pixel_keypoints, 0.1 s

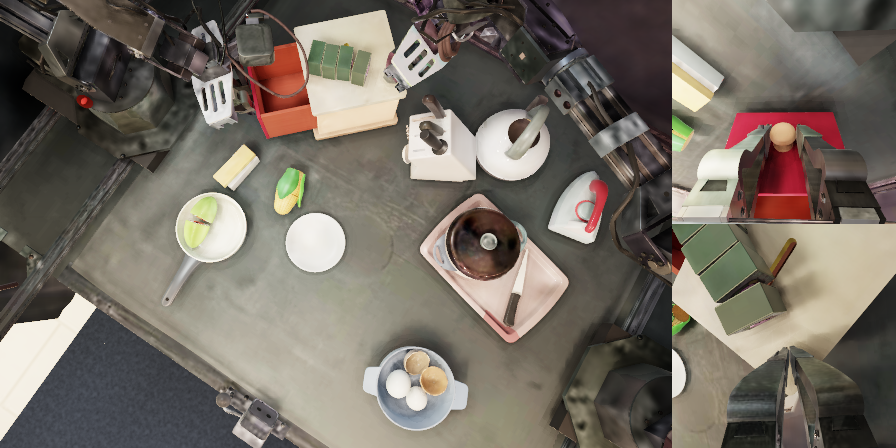R 81 -226 649, -46 7 88, 61 -70 38, 0. L -146 -208 715, 40 8 91, -19 -97 17, 22. Camera 726, 0 -17 -99

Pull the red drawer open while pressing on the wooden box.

R606229513551289512558277512 L360271498409303497412328500
